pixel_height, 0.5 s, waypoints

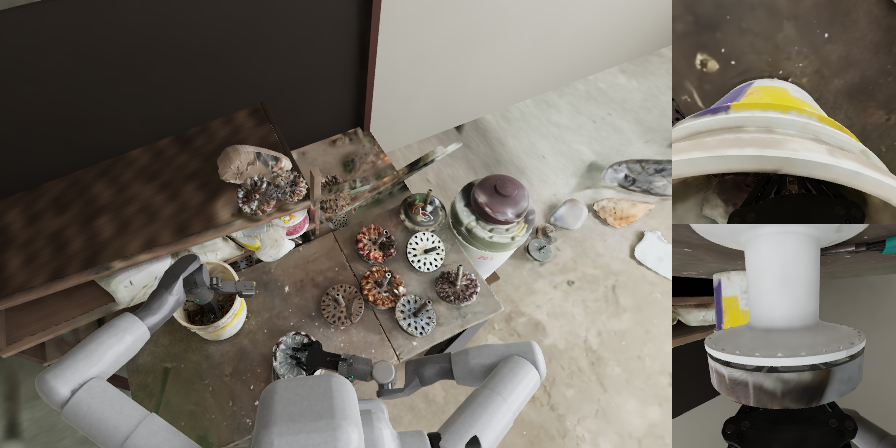R -125 1137 242, -94 24 25, -26 0 -97, 15. L -364 1172 374, 1 100 -1, 21 -1 -98, 7. Camera 1276, -1 87 50, 100 1 0

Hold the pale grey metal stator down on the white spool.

R295354139500500500485 L217310106501500500493
